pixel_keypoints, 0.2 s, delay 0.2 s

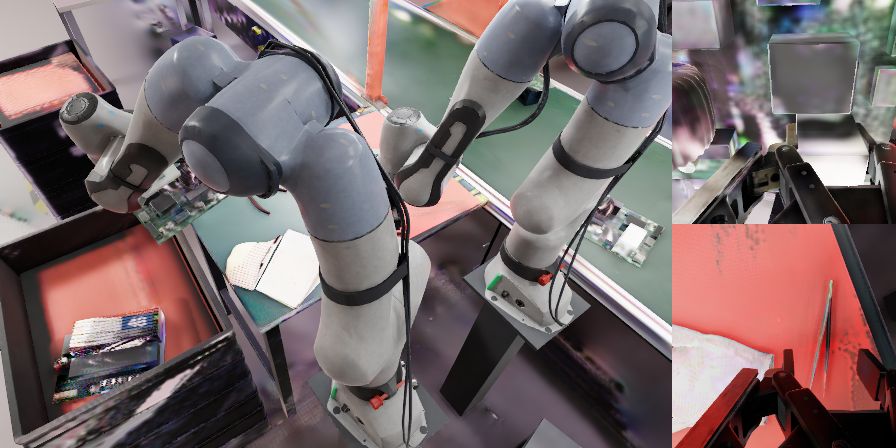R 137 -3 1170, 0 64 77, 11 77 -63, 53. L -449 -70 1064, -4 37 93, -74 62 -28, 44. Camera 940, 0 -65 -76

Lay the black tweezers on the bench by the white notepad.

R556464521549494519553525519 L274436520287474522296466512
